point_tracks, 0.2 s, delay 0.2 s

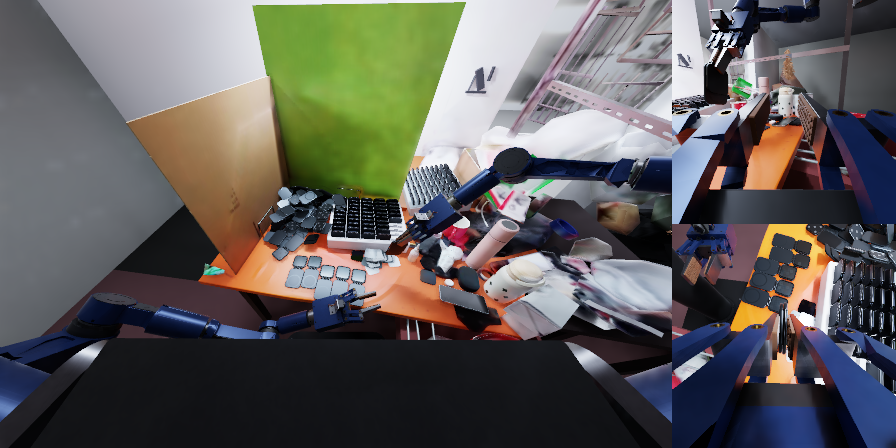R 216 54 616, -56 60 58, -7 -73 68, 7. L 111 226 555, 96 -28 -5, 18 72 -68, 30. Base. Camera 682, 0 -68 -73
0: (433.2, 218.2, 0.546)
1: (403.2, 243.9, 0.607)
2: (400.6, 237.4, 0.625)
10: (334.8, 311.2, 0.560)
11: (376.4, 309.1, 0.538)
12: (371.2, 292.5, 0.571)
base: (0.000, 0.000, 0.000)

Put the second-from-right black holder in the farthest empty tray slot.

0: (437.5, 198.8, 0.615)
1: (411.5, 223.0, 0.687)
2: (410.2, 219.1, 0.700)
10: (334.9, 311.3, 0.560)
11: (376.6, 309.3, 0.538)
12: (371.2, 292.4, 0.572)
base: (0.000, 0.000, 0.001)
